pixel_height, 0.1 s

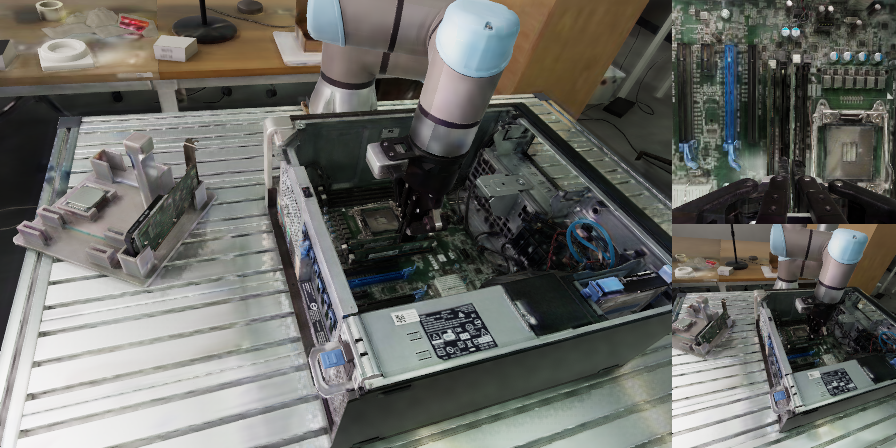R 161 446 422, 0 100 1, -29 -1 96, 5. Camera 506, 8 72 69, 99 -12 0

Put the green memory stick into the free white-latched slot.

R406233060500500500499
